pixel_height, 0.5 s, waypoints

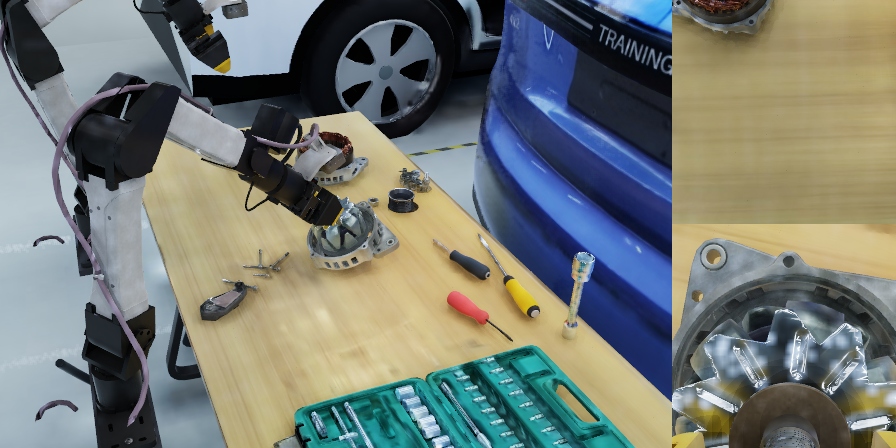R -19 643 1117, 61 66 43, 59 -3 -81, 52. L -218 438 1317, 46 87 16, 34 0 -94, 94. Camera 759, 0 52 86, 100 0 0

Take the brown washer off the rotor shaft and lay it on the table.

R326206120500501499464 L218058321
